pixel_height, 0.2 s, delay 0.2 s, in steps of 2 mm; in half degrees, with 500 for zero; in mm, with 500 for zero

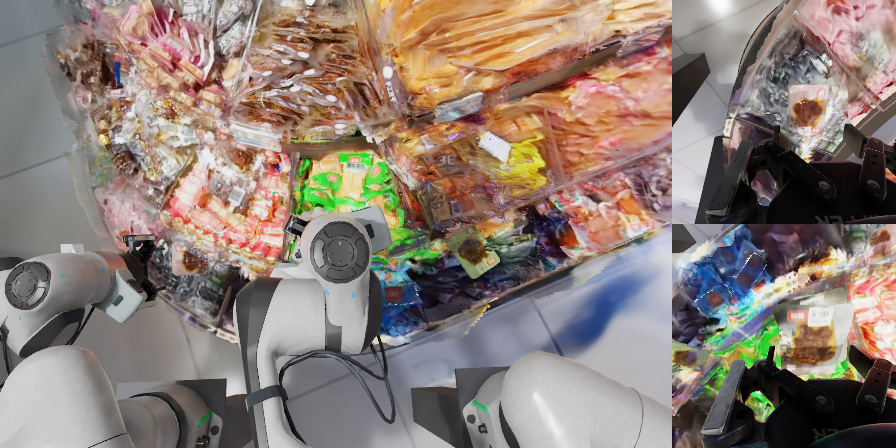R -23 884 233, -8 95 30, -90 -20 40, 88. L -366 1038 209, 22 94 26, -4 -26 96, 78. Camera 1852, 0 96 28, 100 0 0

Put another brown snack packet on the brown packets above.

R324238485500500500477 L161268407500500500499
